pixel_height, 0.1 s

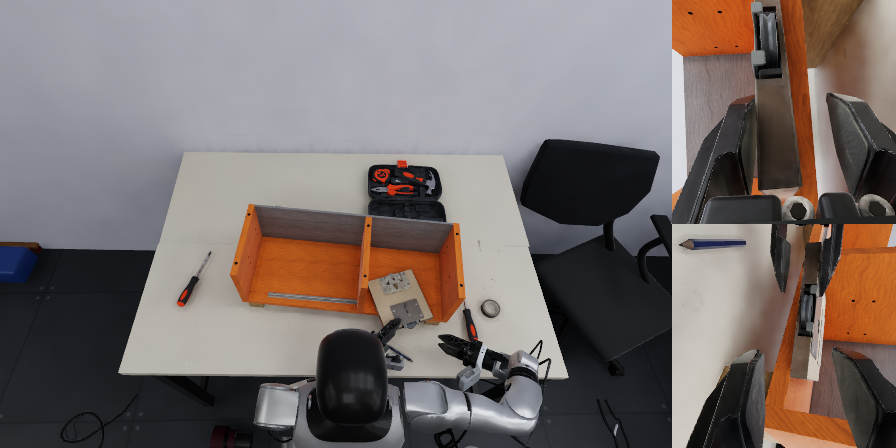R 295 1003 290, -84 28 46, -22 -96 18, 40. L 182 1024 343, 70 4 71, -3 100 -2, 37. Camera 1094, 2 84 54, 100 -2 0

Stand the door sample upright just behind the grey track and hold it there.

R443342091500501500501 L399326075501502498499
